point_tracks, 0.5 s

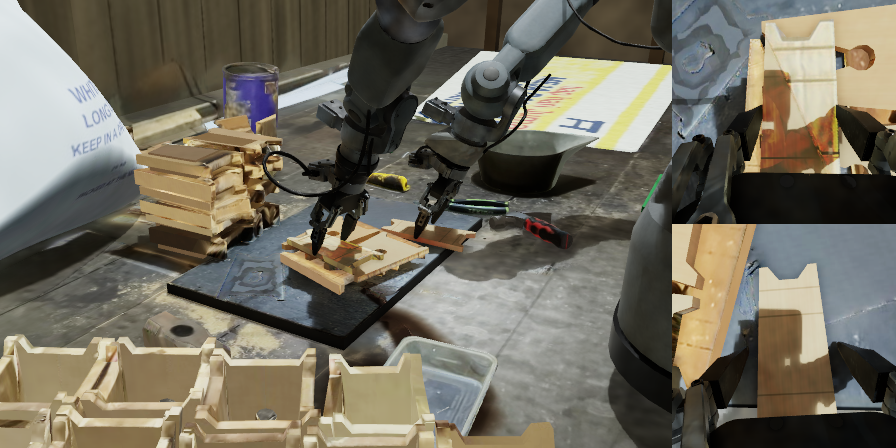R 170 9 1331, -30 81 50, 48 -33 81, 85. L -12 36 1200, -25 78 58, 69 -27 67, 66. Camera 551, 0 -92 -38
0: (448.8, 175.8, 1.271)
1: (414.1, 238.1, 1.288)
2: (434.9, 219.8, 1.374)
10: (347.3, 188.9, 1.131)
11: (346.2, 237.9, 1.228)
12: (311.3, 252.5, 1.171)

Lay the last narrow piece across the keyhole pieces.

0: (449.1, 176.2, 1.270)
1: (420.0, 234.1, 1.309)
2: (430.6, 224.5, 1.353)
10: (347.3, 188.9, 1.131)
11: (338.1, 241.3, 1.215)
12: (320.0, 248.8, 1.185)
